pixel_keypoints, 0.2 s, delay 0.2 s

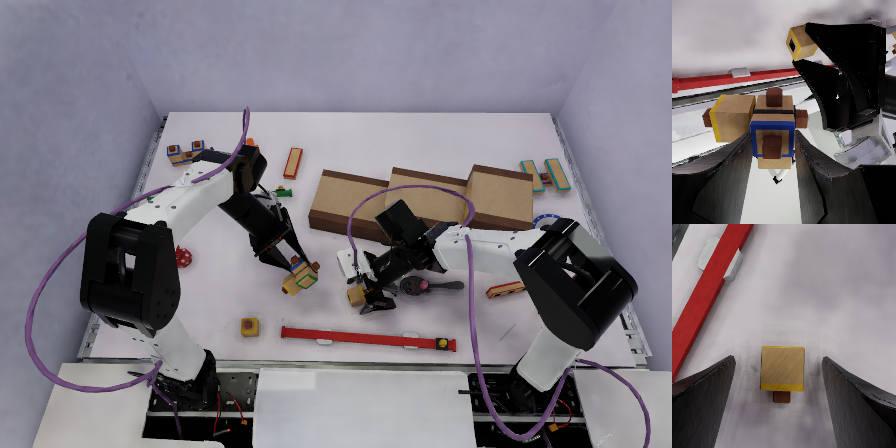R 44 152 844, -75 55 36, -35 -80 49, 69. L -78 73 784, 57 59 57, 78 -61 -15, 31. Camera 836, -2 -51 -86

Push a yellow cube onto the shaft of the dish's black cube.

R565565510529637512513578515 L419502500465551503457560497
